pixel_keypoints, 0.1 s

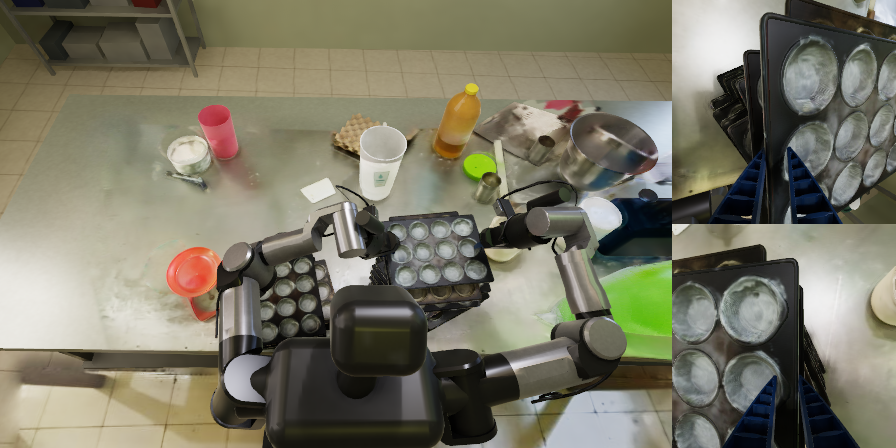R 431 69 1090, -29 25 92, 96 3 29, 20. L 154 87 1073, 45 25 86, 88 -31 -37, 18. Camera 1243, 2 -52 -85

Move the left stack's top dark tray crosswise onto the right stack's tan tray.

R671522505640535508646535502 L538534503555544506549548500
